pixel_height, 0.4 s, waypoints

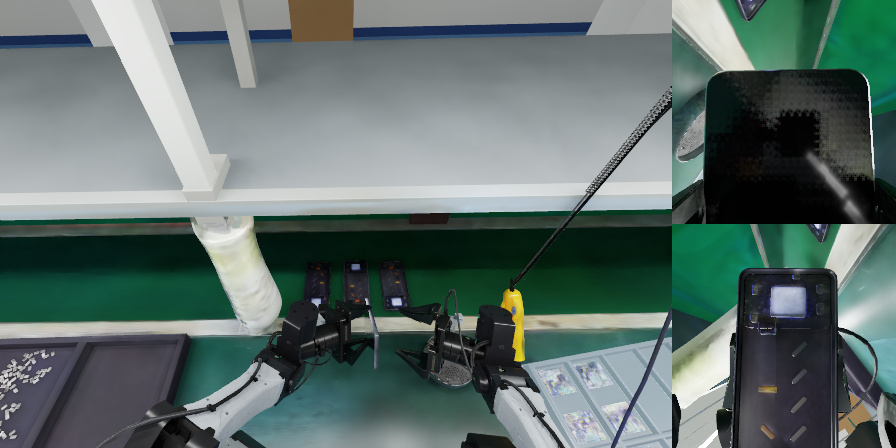R 136 665 288, -87 24 43, -5 82 -57, 97. L 54 686 314, 85 33 42, 1 -80 60, 80. Camera 839, -1 74 68, 100 2 0

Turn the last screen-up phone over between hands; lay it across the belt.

R404333174501498501501 L366327153501501498485
